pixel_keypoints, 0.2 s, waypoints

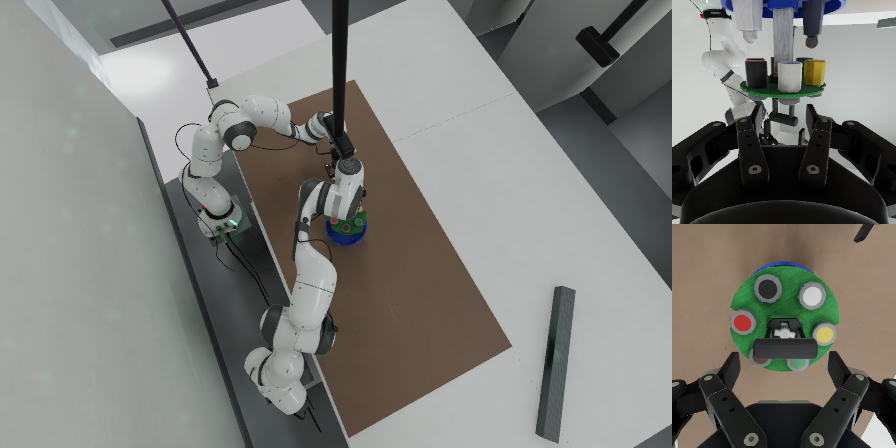R 46 -59 1204, 2 32 95, 82 -54 17, 87. L 31 -176 1341, 10 94 -31, 99 -10 3, 51. Camera 1453, 0 -31 -95

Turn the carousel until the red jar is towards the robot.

R511456454499486458523464459 L504403500514438500500441500
